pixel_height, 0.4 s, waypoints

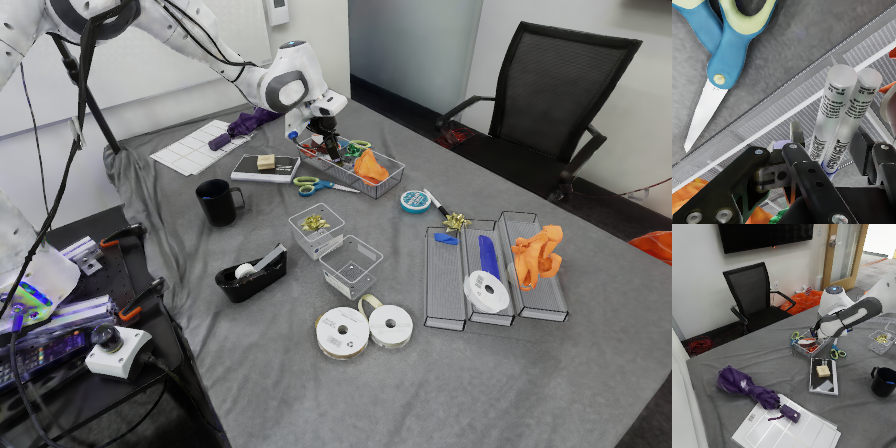R -24 581 920, 27 96 2, -8 1 100, 38. Camera 624, -4 68 74, 100 5 0

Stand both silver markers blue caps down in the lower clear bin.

R340160040503497499500
